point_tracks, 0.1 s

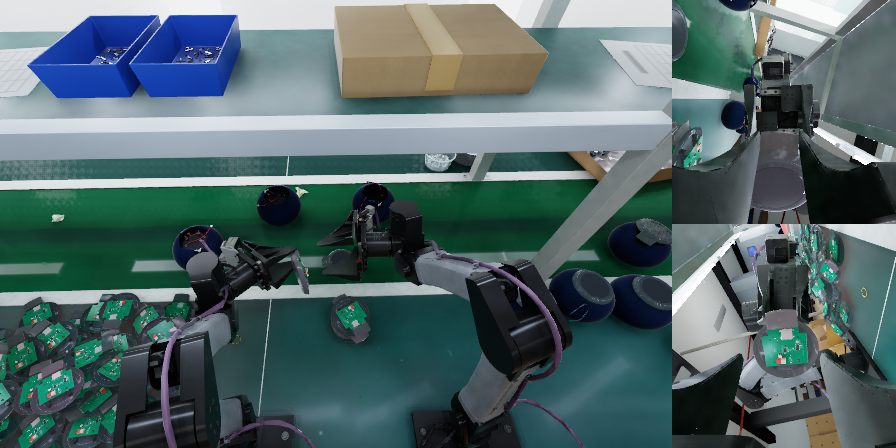R -22 71 709, -99 3 14, 11 81 58, 80. L -100 72 721, 70 -50 51, -13 -79 -60, 39. Camera 799, 0 -63 -77
0: (380.8, 255.2, 0.692)
1: (323.0, 238.6, 0.679)
2: (328.7, 272.6, 0.738)
10: (246.6, 288.1, 0.660)
11: (288.7, 246.2, 0.704)
12: (294.2, 265.3, 0.739)

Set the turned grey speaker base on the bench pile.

0: (379.8, 256.8, 0.692)
1: (322.0, 240.4, 0.677)
2: (327.5, 274.1, 0.736)
10: (246.5, 288.1, 0.660)
11: (289.4, 248.8, 0.708)
12: (293.5, 262.9, 0.734)
